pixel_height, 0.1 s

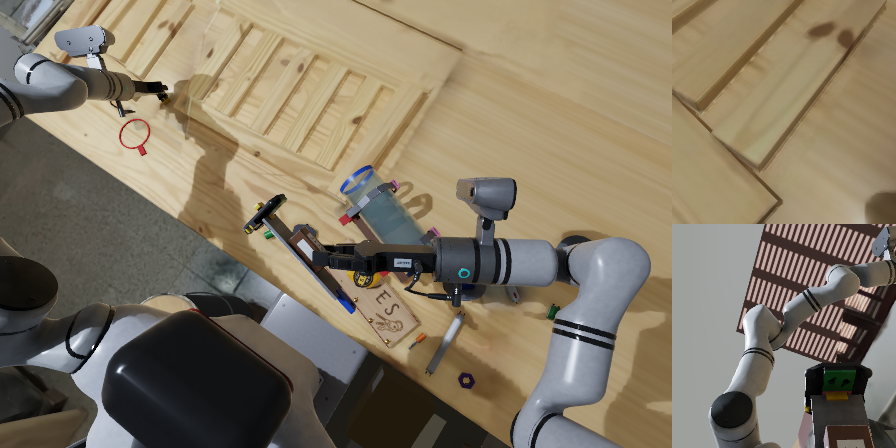R -57 441 50, -100 2 5, 4 93 36, 30. L -524 723 497, -4 87 50, 100 0 8, 14. Camera 763, -10 97 20, 99 10 0

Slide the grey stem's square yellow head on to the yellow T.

R318249308505501497470 L152087061500500500486
